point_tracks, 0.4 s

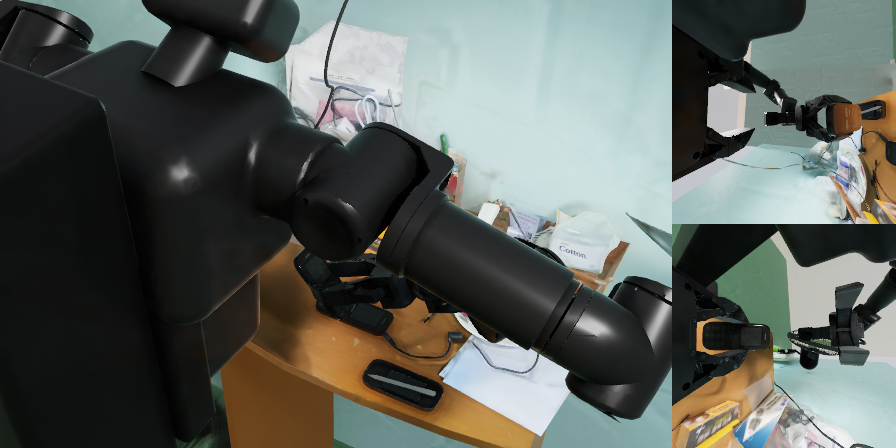R -16 85 1270, -79 7 61, 50 -51 70, 50. L -39 -52 1156, 86 29 -43, 51 -56 65, 69. Camera 1035, 0 -76 -65
0: (390.6, 277.2, 1.196)
1: (313.4, 293.0, 1.245)
2: (336.7, 267.3, 1.294)
10: (238.0, 163.9, 1.207)
11: (324.8, 169.7, 1.185)
12: (290.4, 203.8, 1.127)

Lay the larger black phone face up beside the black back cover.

0: (375.7, 277.3, 1.211)
1: (314.0, 308.6, 1.276)
2: (332.7, 286.8, 1.315)
10: (232.7, 158.0, 1.209)
11: (319.3, 163.1, 1.187)
12: (284.6, 197.4, 1.129)
